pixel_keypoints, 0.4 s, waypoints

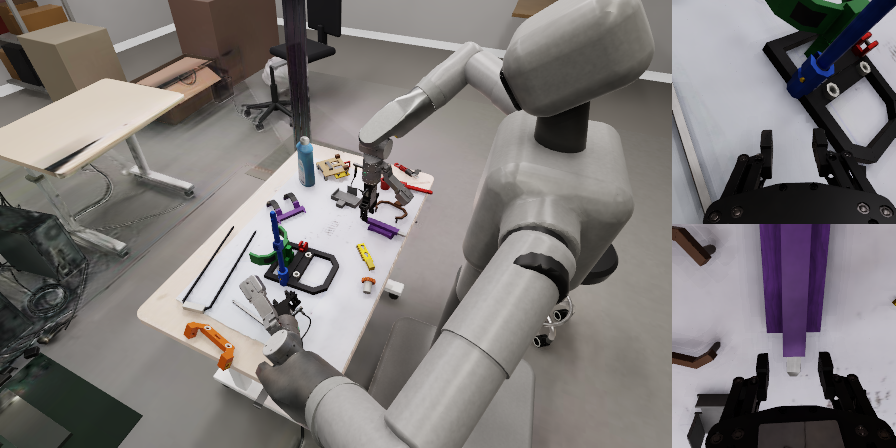R 105 -35 1187, 0 72 69, -52 59 -62, 39. L -138 194 933, -20 -22 96, 78 -62 2, 31. Camera 844, 0 -72 -69

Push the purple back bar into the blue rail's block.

R535451516536484517527503513 L449647500455603500438624500
